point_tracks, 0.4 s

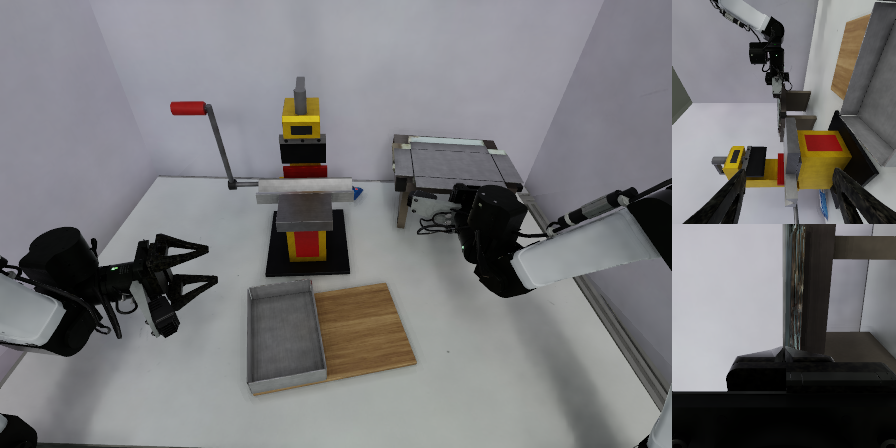R 257 -76 692, 10 -64 76, -1 77 64, 2. L -212 69 545, 96 -16 23, -2 77 63, 69. Camera 589, 1 -75 -66
0: (472.6, 224.6, 0.601)
1: (461.5, 183.1, 0.685)
2: (458.9, 191.9, 0.699)
10: (124.3, 281.3, 0.517)
11: (211.6, 284.4, 0.573)
12: (199.4, 246.4, 0.517)

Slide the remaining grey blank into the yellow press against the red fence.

0: (503.8, 217.6, 0.537)
1: (473.9, 169.2, 0.615)
2: (470.5, 178.0, 0.629)
10: (124.3, 281.3, 0.517)
11: (211.6, 284.4, 0.574)
12: (199.3, 246.2, 0.517)
